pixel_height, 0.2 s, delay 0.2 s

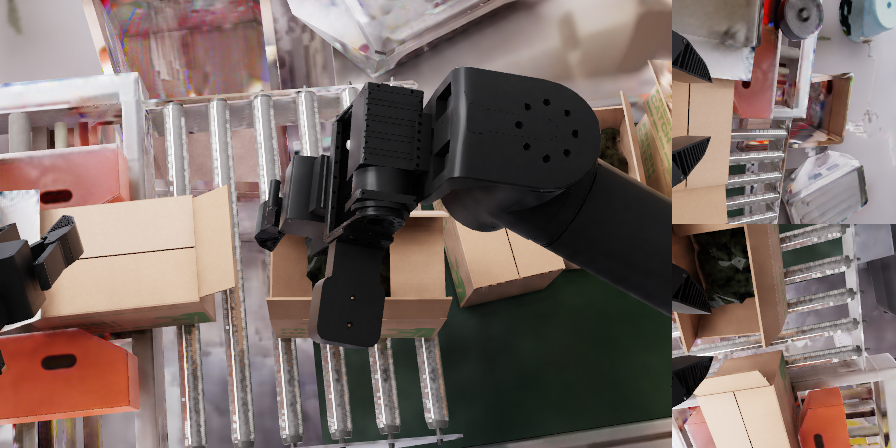R -37 841 222, -29 96 0, -95 -29 8, 35. L -269 826 220, 7 82 57, 98 -17 11, 45. Camera 1209, 0 96 27, 100 0 0

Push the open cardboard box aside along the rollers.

R285244359503492496497 L042237382500500499499
